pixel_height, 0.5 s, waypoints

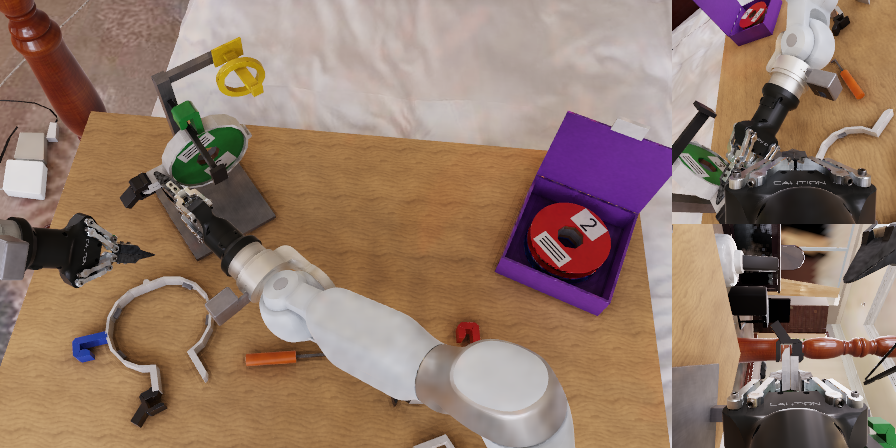R -268 853 538, -72 -2 69, 0 -100 -3, 20. L -260 821 396, 65 71 29, -17 50 -85, 0. Camera 1076, 0 88 48, 100 0 0

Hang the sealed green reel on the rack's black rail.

R161187209499500501480 L149254255
